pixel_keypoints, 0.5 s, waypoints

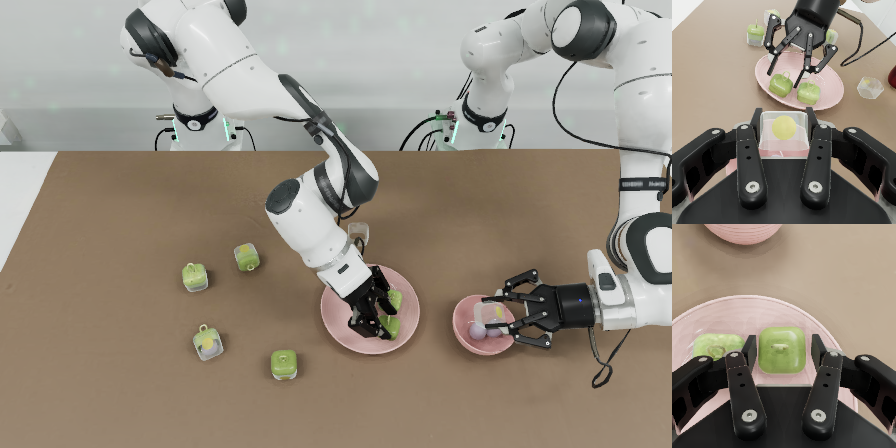R 101 193 903, 55 69 47, -29 69 -67, 54. L 276 160 836, -93 16 34, 0 -91 41, 44. Camera 880, 2 -59 -81

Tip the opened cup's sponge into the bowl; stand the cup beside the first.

R519589496555624497547671496 L725625500651619489654653511
